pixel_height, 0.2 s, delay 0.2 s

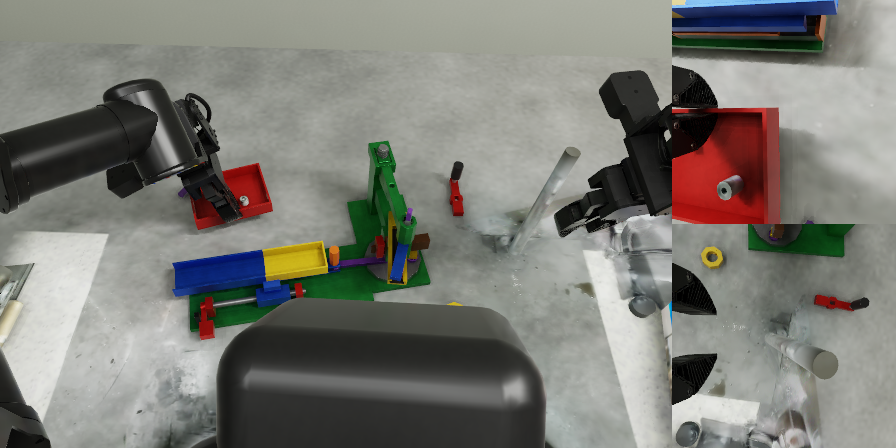R 346 621 449, -7 95 30, 98 2 17, 35. L -186 769 581, 24 97 8, -31 0 95, 4. Camera 833, 0 81 59, 100 0 0

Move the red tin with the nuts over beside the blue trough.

R577224212500500500501 L233211067501500500496
